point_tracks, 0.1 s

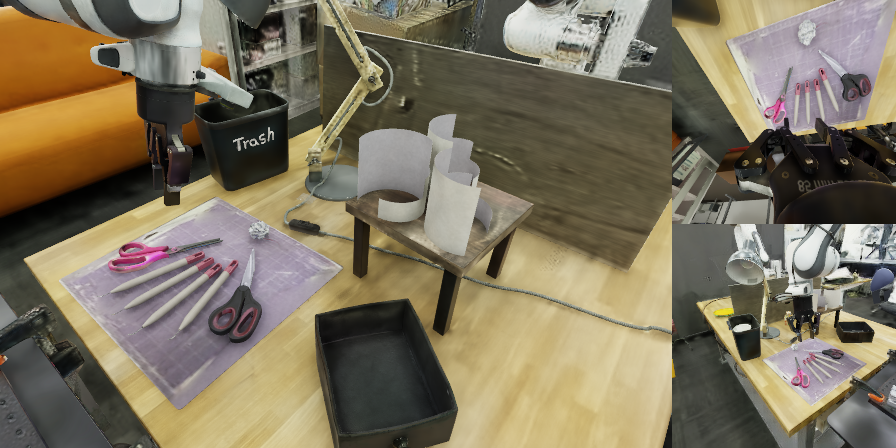R -261 -52 625, -19 86 47, 58 49 -65, 50. Camera 486, -1 -79 -61
0: (166.2, 113.4, 0.569)
1: (160.1, 180.8, 0.648)
2: (174.2, 200.5, 0.603)

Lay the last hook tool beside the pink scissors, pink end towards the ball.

done
